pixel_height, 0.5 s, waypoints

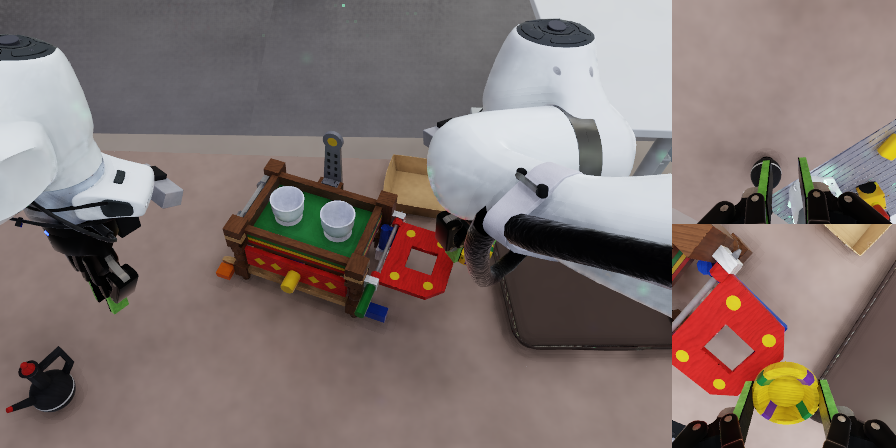R 196 599 443, -1 100 1, 89 1 46, 62. L -296 584 348, -6 99 -13, 79 -3 -61, 28. Camera 743, 0 78 63, 100 0 0

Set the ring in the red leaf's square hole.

R438244147500505500460 L071317144494496508501
